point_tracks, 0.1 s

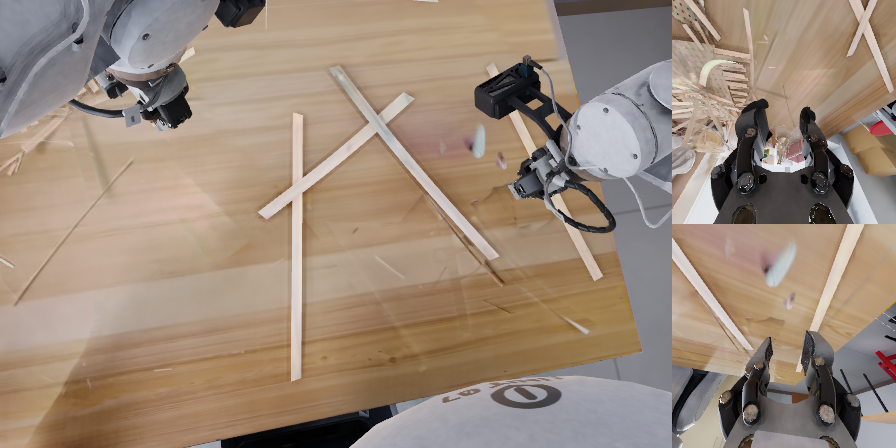R 236 -51 895, -19 17 97, 83 -50 25, 41. L -178 -119 710, -17 17 97, 66 76 -1, 40. Camera 857, 18 -17 -97
0: (579.9, 155.9, 0.779)
1: (510.6, 194.0, 0.888)
2: (548.6, 169.8, 0.903)
10: (141.2, 52.4, 0.594)
11: (171.8, 124.8, 0.710)
12: (131.2, 77.9, 0.711)

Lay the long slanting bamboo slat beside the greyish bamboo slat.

0: (596.3, 147.1, 0.790)
1: (525.7, 184.5, 0.899)
2: (564.8, 162.7, 0.914)
10: (141.3, 52.6, 0.594)
11: (171.8, 125.1, 0.710)
12: (130.9, 77.6, 0.711)
